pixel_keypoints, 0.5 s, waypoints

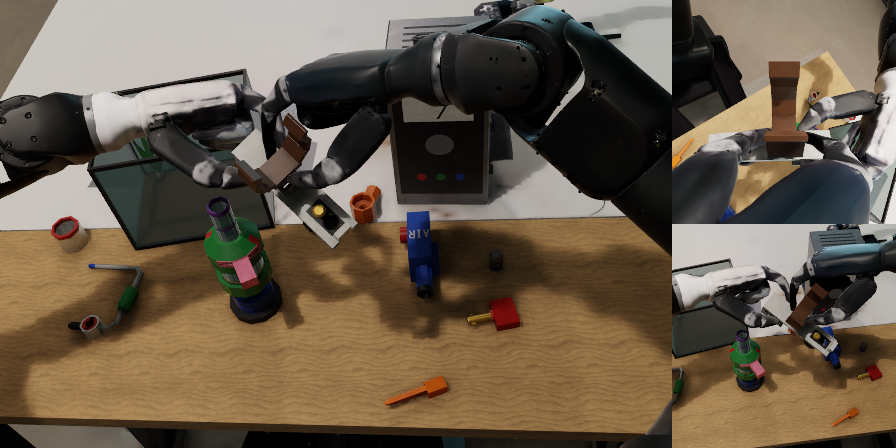R -47 -49 600, -58 69 42, -70 -69 18, 20, tips -19 77 180, -21 125 189, -26 87 129, -44 91 126, -64 96 121. L -65 -56 638, 73 66 -17, 68 -72 14, 31, tips 10 94 158, 9 156 163, 19 114 109, 37 109 105, 54 114 103. Camera 710, -14 -63 -76

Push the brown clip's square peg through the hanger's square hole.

R528254504453432506437408500t500500500i500500500 L340286498438397495422421501t500500500i500500500r500500500
